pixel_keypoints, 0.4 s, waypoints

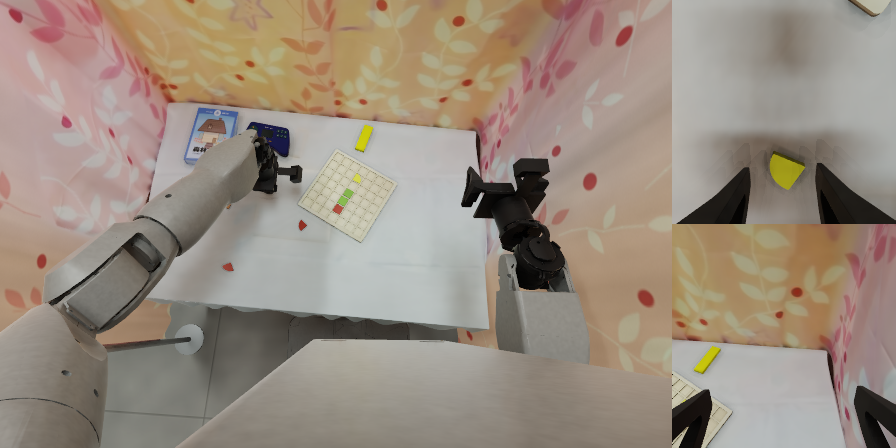R 308 -100 647, 2 -78 63, 100 2 0, 89. L -197 -114 985, 0 30 95, -6 95 -30, 40. Base. Head 0 74. Camera 942, 0 -28 -96

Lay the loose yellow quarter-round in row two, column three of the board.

R677494500 L425416506432460504435428506 B500500500 E500499
